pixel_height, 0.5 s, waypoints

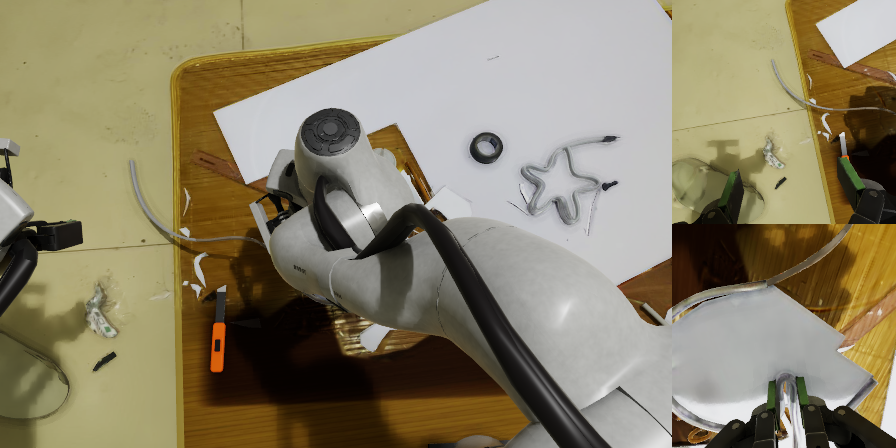R -6 947 328, 0 100 0, -48 0 87, 20. L -377 717 247, -3 90 44, 100 1 4, 88. Camera 1098, 0 94 34, 100 0 0

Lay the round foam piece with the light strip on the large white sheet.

R376136220499494500480
